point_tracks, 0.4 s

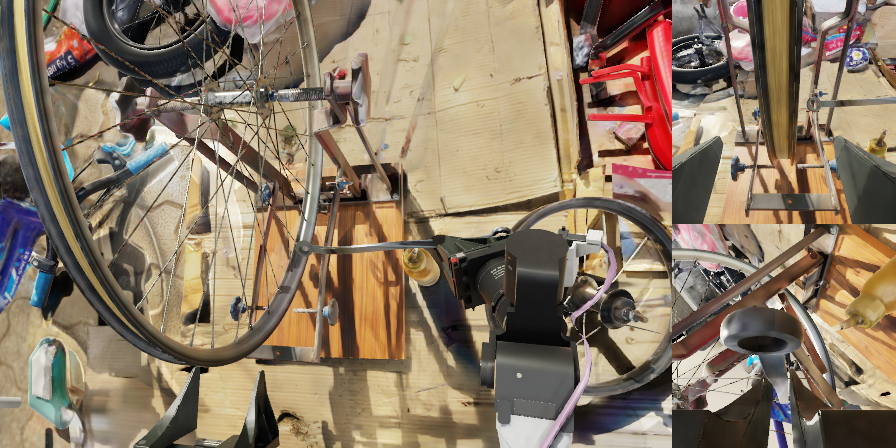R 144 26 701, -16 -50 85, 22 82 53, 12. L -135 190 641, 1 -100 7, 96 -1 -27, 84. Camera 958, -28 -21 -94
0: (479.8, 300.7, 0.599)
1: (443.5, 234.1, 0.693)
2: (446.2, 253.4, 0.710)
10: (222.3, 482.5, 0.633)
11: (264.6, 383.5, 0.627)
12: (186.8, 377.4, 0.655)

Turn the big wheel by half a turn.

0: (473.7, 301.5, 0.614)
1: (441.0, 241.5, 0.713)
2: (442.7, 253.5, 0.723)
10: (245.8, 453.3, 0.693)
11: (285.9, 362.6, 0.689)
12: (212.6, 357.7, 0.716)
